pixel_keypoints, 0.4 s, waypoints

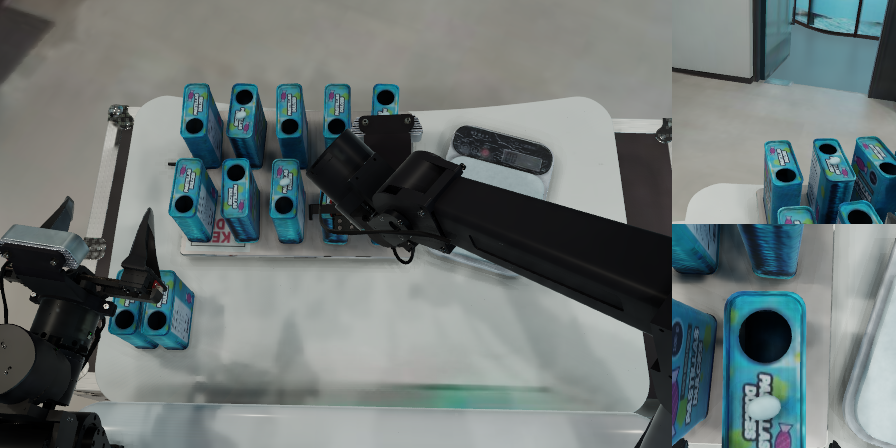R 59 -25 792, 4 -11 99, 100 -2 -4, 52. L -242 -8 691, 19 -89 41, 98 12 -17, 88. Camera 872, -4 -36 -93

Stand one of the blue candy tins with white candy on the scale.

R552468560522458551574456551
